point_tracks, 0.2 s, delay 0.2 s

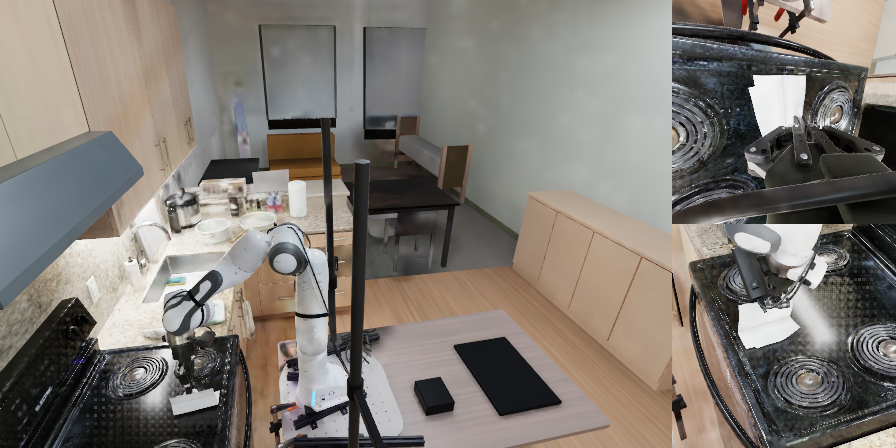R -510 576 1256, 16 99 -1, 15 -3 -99, 8. Camera 1147, 0 -91 -42
0: (184.1, 355.3, 1.257)
1: (190.6, 387.6, 1.270)
2: (188.5, 391.1, 1.242)

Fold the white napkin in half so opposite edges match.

0: (186.0, 352.6, 1.330)
1: (190.5, 386.6, 1.307)
2: (189.1, 387.4, 1.288)
